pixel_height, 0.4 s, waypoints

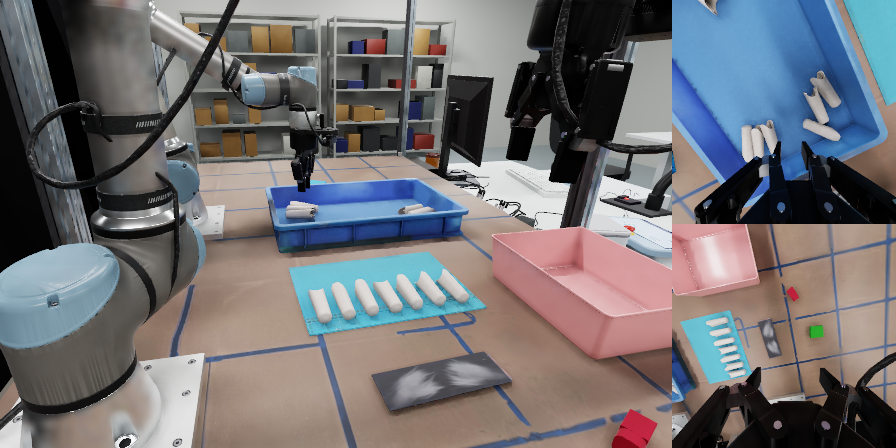R 204 98 384, -7 100 0, 1 0 -100, 87. L -92 325 1092, -1 100 0, -27 0 -96, 34. Camera 448, 0 37 93, 100 -1 0

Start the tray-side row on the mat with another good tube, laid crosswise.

R536173350 L288188105500469499499
